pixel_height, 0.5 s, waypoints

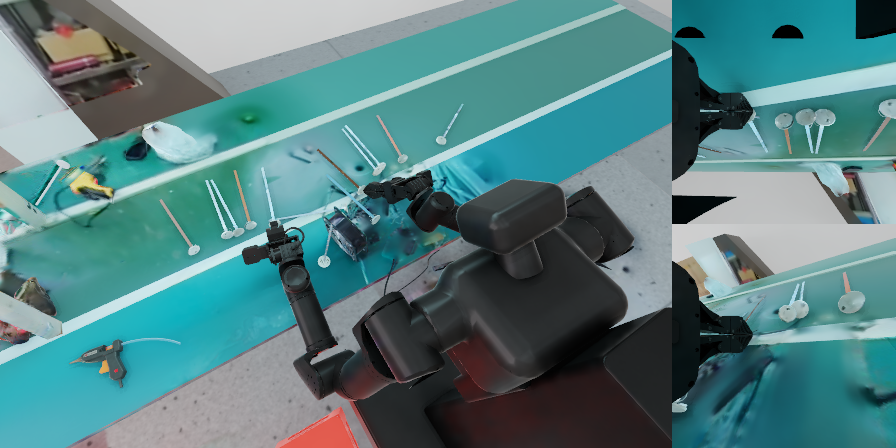R 124 1037 777, -56 66 50, 27 71 -65, 0. L -210 1040 617, -22 67 71, -19 -74 64, 0. Camera 1057, 0 85 52, 100 0 0

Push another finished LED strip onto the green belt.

R364184022501500499500 L274221018500500500500
